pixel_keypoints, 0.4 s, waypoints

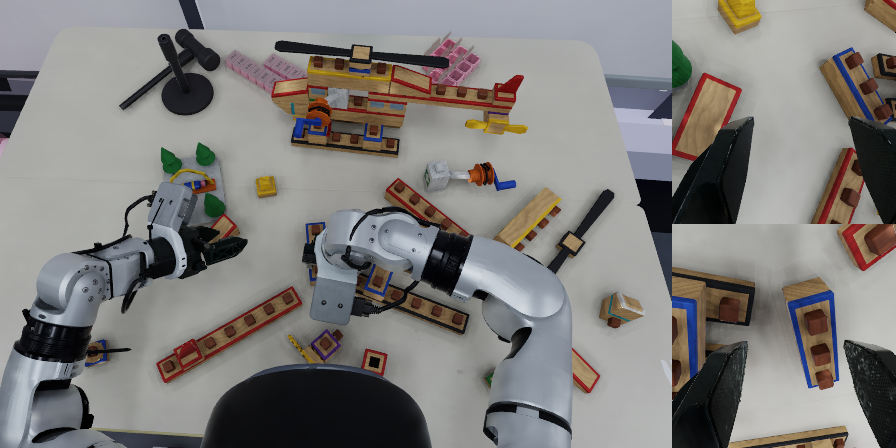R -6 59 664, -12 29 95, -98 -17 -7, 55. L -157 20 661, 57 -19 80, 82 21 -54, 54. Camera 700, 0 -42 -91

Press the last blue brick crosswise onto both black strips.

R480539522509552522456557527 L317553500411531498373513502
